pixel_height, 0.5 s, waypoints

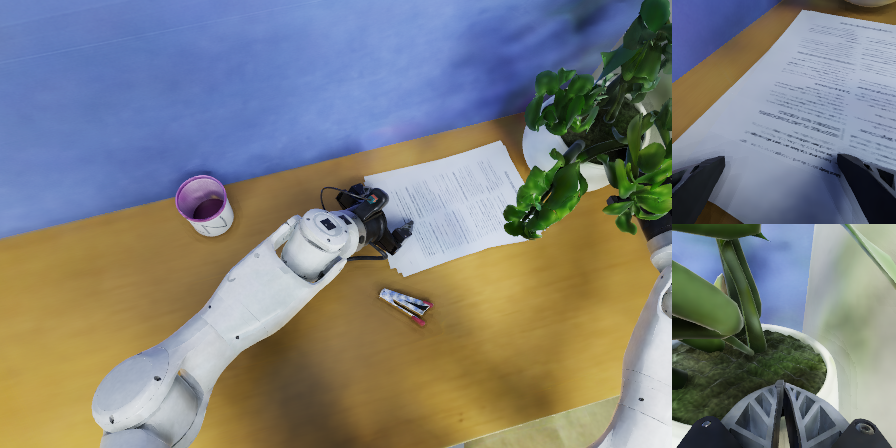R 498 753 412, -11 11 99, 99 -1 12, 0. L 107 900 373, 59 63 51, 66 -2 -75, 80. Camera 911, 0 93 36, 100 0 0

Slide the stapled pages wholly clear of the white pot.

R631161144496501501500 L372210007501501502500
